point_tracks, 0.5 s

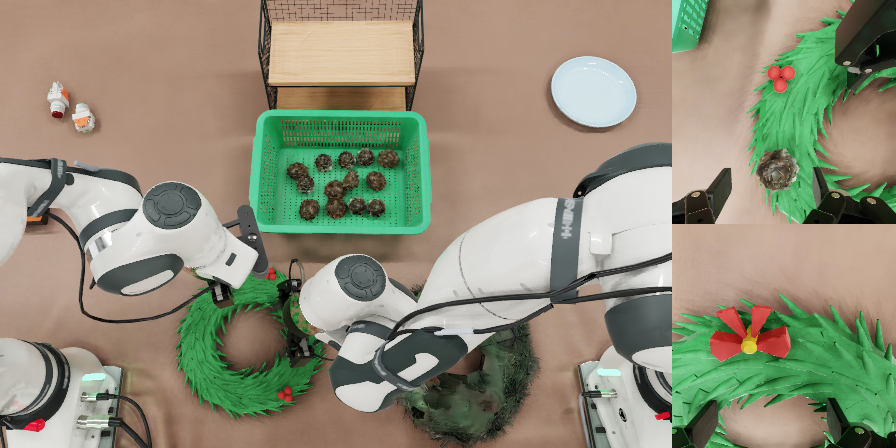R -103 203 1016, -40 40 83, 19 92 -35, 89. L -212 103 1010, 0 37 93, 31 88 -36, 71. Camera 1051, -2 -36 -93
0: (303.5, 314.9, 0.916)
1: (276.9, 303.3, 1.035)
2: (286.1, 360.3, 0.997)
10: (208.5, 258.7, 0.899)
11: (228.6, 301.4, 0.994)
12: (217.3, 256.8, 1.027)

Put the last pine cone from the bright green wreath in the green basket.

0: (304.5, 317.0, 0.930)
1: (279.1, 305.7, 1.049)
2: (288.8, 361.8, 1.011)
10: (208.5, 265.2, 0.909)
11: (229.3, 305.7, 1.005)
12: (217.8, 261.2, 1.037)
